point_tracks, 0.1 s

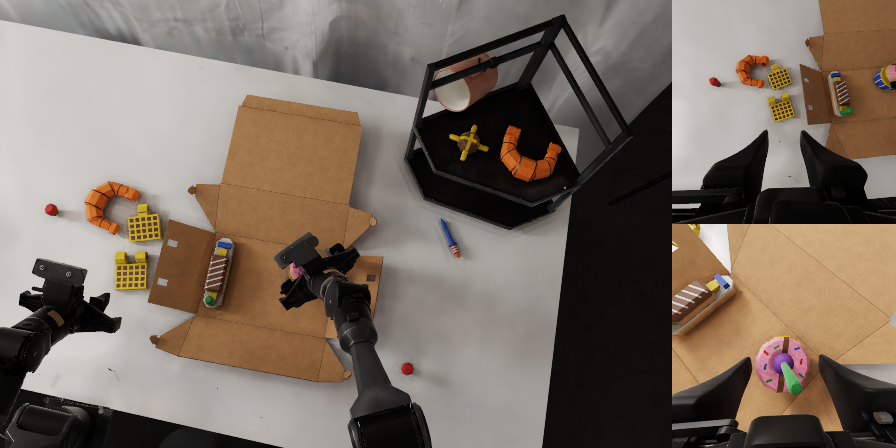R -50 83 1246, -30 -16 94, 80 -58 15, 87. L -414 123 1121, 14 -23 96, 96 26 -8, 43. Camera 1272, 0 -28 -96
0: (327.7, 283.7, 1.133)
1: (286.6, 285.1, 1.238)
2: (332.1, 251.4, 1.254)
10: (52.7, 322.5, 1.005)
11: (109.3, 301.4, 1.118)
12: (74.6, 291.2, 1.123)

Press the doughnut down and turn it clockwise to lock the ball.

0: (327.7, 280.5, 1.131)
1: (285.7, 287.5, 1.234)
2: (328.5, 249.5, 1.254)
10: (52.9, 322.3, 1.005)
11: (109.2, 301.2, 1.119)
12: (74.7, 291.1, 1.123)
